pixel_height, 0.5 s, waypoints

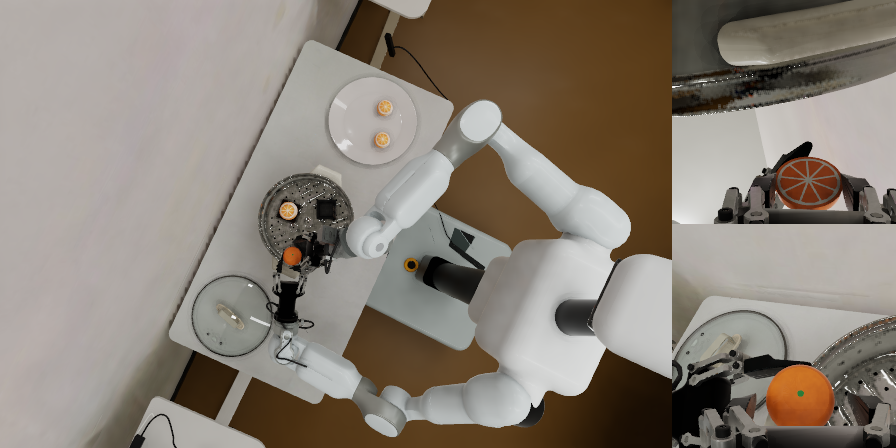R -113 1162 -45, -64 75 -18, 5 27 96, 75. L -115 1162 -48, 12 -22 97, -98 -15 9, 53. Camera 1466, 1 100 4, 100 -1 0

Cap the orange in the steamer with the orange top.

R293256303500500499484 L292256303500500500489
